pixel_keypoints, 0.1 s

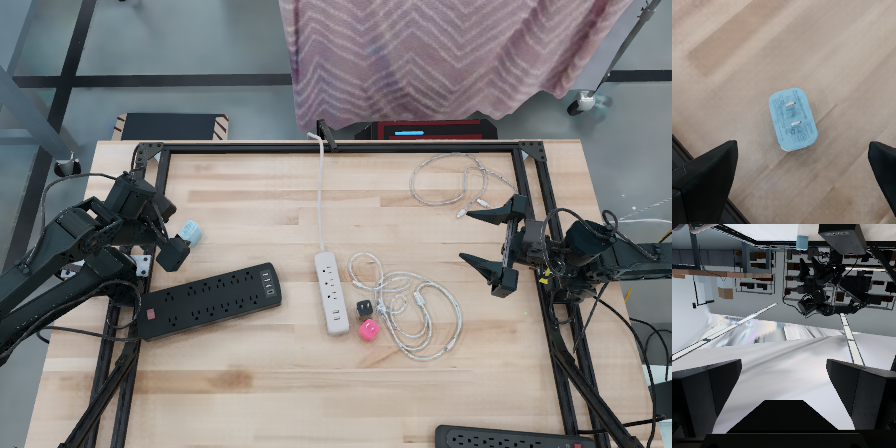R 244 20 908, -97 -26 5, -26 89 -37, 80. L -341 18 1048, 35 3 94, 72 63 -29, 71. Camera 1037, 1 -43 -90

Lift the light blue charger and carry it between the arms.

R696542500 L307524517357528523331503512
